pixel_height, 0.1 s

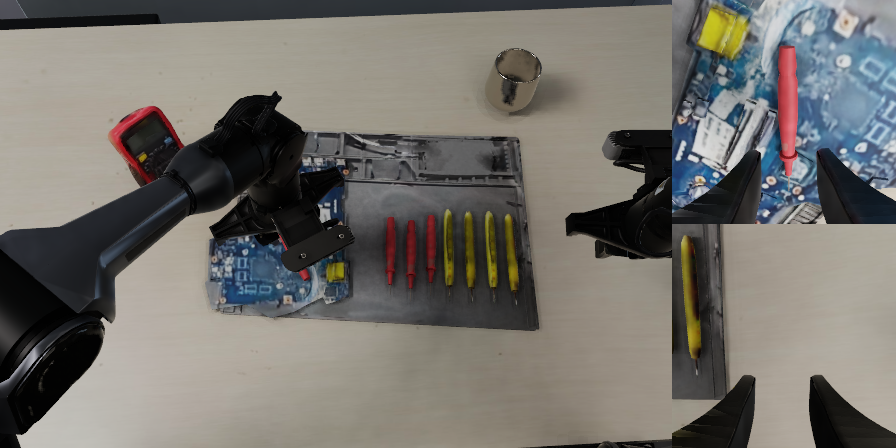R 324 592 281, 2 99 16, 100 -1 -8, 29. L -64 646 330, 0 100 9, -88 5 -48, 29. Camera 715, 0 89 46, 100 0 0

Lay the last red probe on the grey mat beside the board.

R619246123500500500501 L290240044494500502501
